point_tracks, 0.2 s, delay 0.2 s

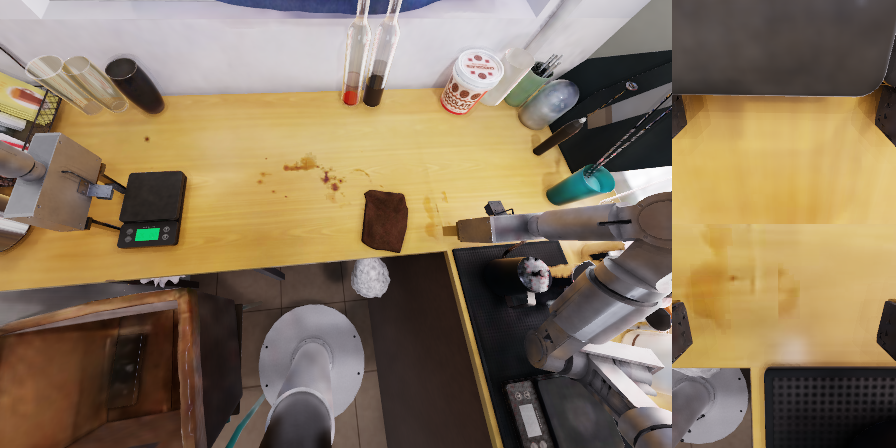R 316 13 538, -9 6 99, 99 -7 9, 94. L -531 -36 548, -6 31 95, 9 95 -30, 94. Camera 556, 5 -32 -95
0: (510.2, 227.4, 0.419)
1: (444.7, 231.3, 0.533)
2: (489.1, 227.7, 0.543)
10: (66.6, 186.5, 0.434)
11: (114.8, 231.7, 0.530)
12: (124.1, 188.5, 0.565)

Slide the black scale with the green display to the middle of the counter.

0: (510.3, 227.3, 0.418)
1: (444.8, 231.2, 0.532)
2: (489.2, 227.7, 0.543)
10: (82.3, 186.2, 0.437)
11: (126.9, 231.2, 0.533)
12: (136.3, 188.3, 0.568)
